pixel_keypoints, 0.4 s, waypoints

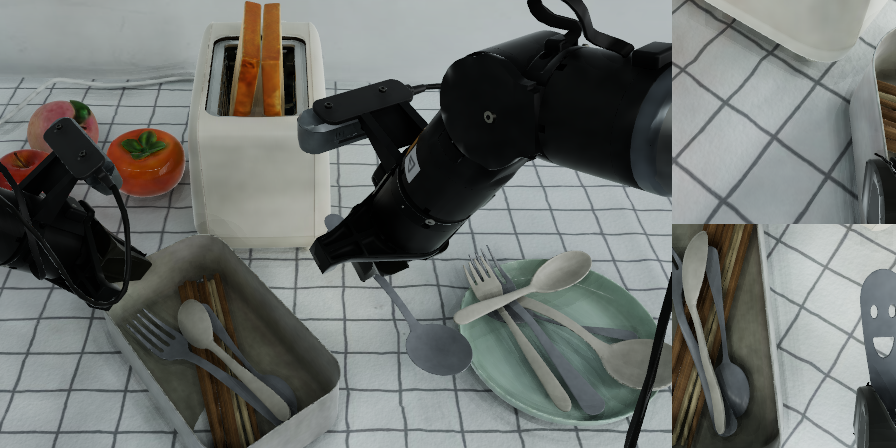R 28 27 553, -30 43 85, 83 -32 45, 10. L -183 36 634, 51 27 82, 62 54 -57, 2. Camera 520, 2 -73 -68

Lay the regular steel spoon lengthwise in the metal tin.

R414478497362579499386566492 L181508500303569502294552498
